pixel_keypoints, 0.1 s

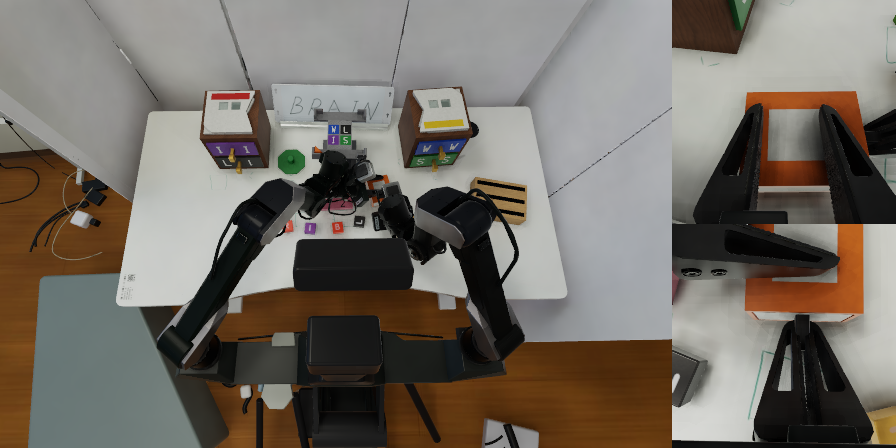R 137 -47 1030, -17 -43 89, 97 -22 8, 8. L 124 -110 1028, 90 -9 43, 23 93 -27, 40. Camera 983, 0 -32 -95

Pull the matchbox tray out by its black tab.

R562505497546477498552475497 L505451515544463518538434519
